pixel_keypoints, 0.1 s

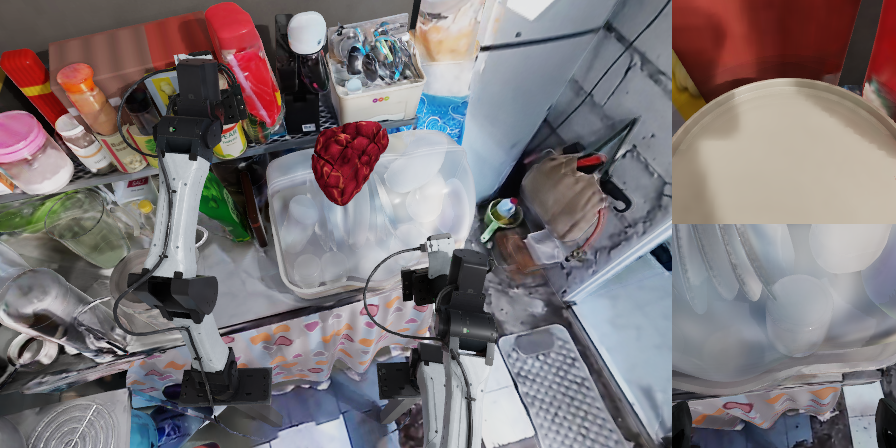R 188 94 830, -13 -29 95, 98 -16 9, 89. L -257 -255 808, -22 -50 84, 97 -22 12, 87. Camera 980, -1 -52 -85

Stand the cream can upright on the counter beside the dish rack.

R611606500562573500614560500 L373339500401310500352323501
